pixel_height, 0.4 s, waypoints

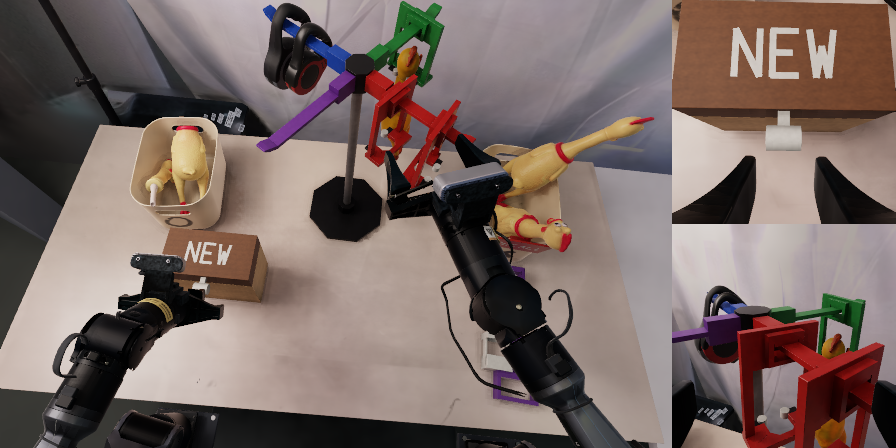R 135 441 326, -28 3 96, 96 0 28, 99. L -246 692 198, 5 86 51, 100 0 -10, 35. Camera 902, 2 90 44, 100 -2 0

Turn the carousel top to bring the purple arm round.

R443130453498506499501 L189295210500500500501
